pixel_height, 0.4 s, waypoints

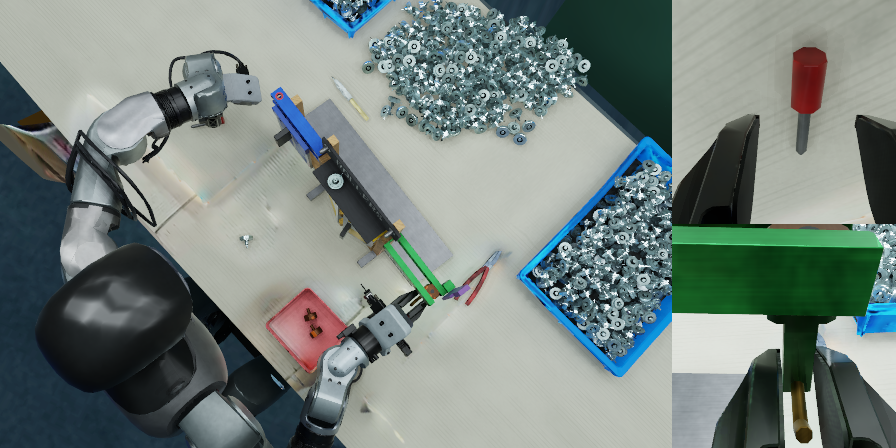R 135 868 26, 77 21 60, 61 0 -79, 10. L -231 970 366, -13 99 -4, 18 -1 -98, 36. Camera 1013, 0 99 16, 100 0 0

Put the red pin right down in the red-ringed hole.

R436314150501502499490 L217120013500501500501
